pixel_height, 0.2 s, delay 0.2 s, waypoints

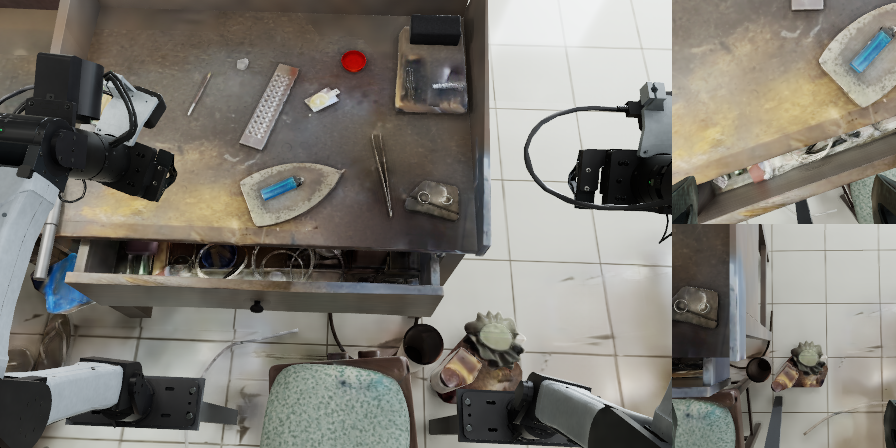R 345 593 296, 0 88 47, 100 1 -3, 98. L -274 667 357, 13 91 39, 93 3 -37, 82. Camera 911, 0 93 37, 100 0 0

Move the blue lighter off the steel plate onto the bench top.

L172168213499517505493
